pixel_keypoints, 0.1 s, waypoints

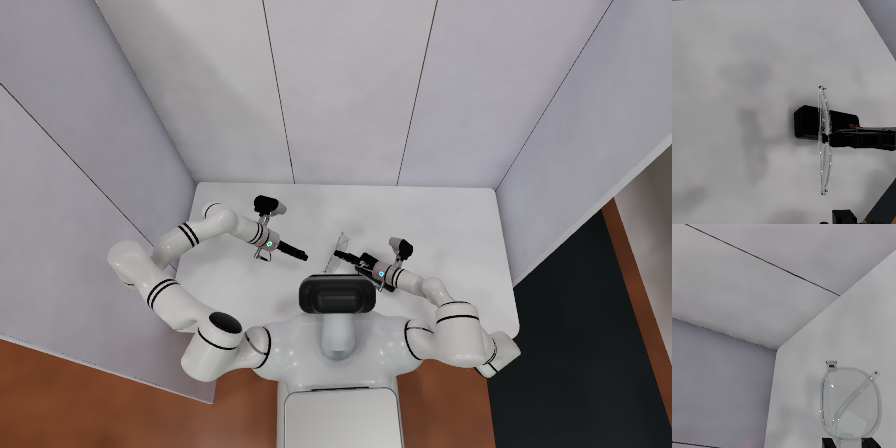R 14 98 1286, -78 -25 57, 48 34 81, 26. L -93 99 1207, 57 37 74, 72 21 -66, 0. Camera 1336, -1 -48 -88

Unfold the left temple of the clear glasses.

R536564500503545509506548492 L457532536484553533480551533
